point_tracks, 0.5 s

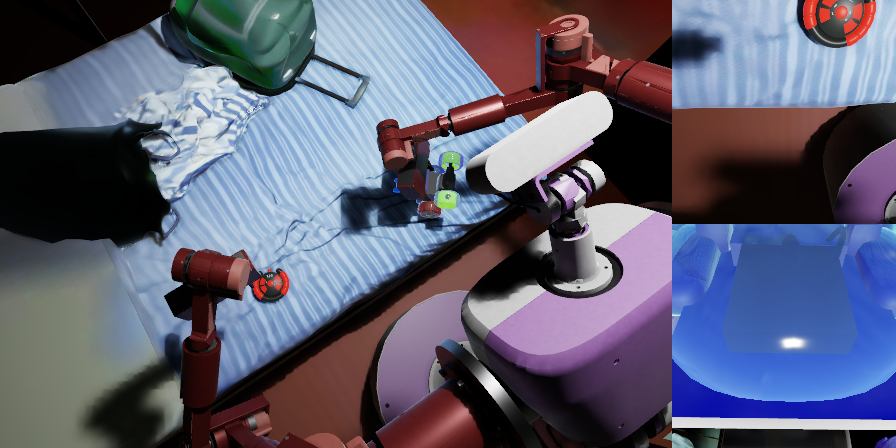R 255 -114 1215, 47 33 82, 16 -94 29, 82. L -227 152 932, 0 30 95, 84 -51 17, 92. Camera 1246, 0 -29 -96
0: (413.5, 164.2, 1.117)
1: (425.6, 200.2, 1.201)
2: (429.3, 166.6, 1.230)
10: (215.1, 285.5, 0.818)
11: (252.6, 281.1, 0.941)
12: (206.2, 309.4, 0.922)

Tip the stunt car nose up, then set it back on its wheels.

0: (417.0, 162.5, 1.112)
1: (425.2, 192.4, 1.206)
2: (427.5, 172.2, 1.224)
10: (215.1, 285.5, 0.818)
11: (252.6, 281.1, 0.941)
12: (206.2, 309.4, 0.923)
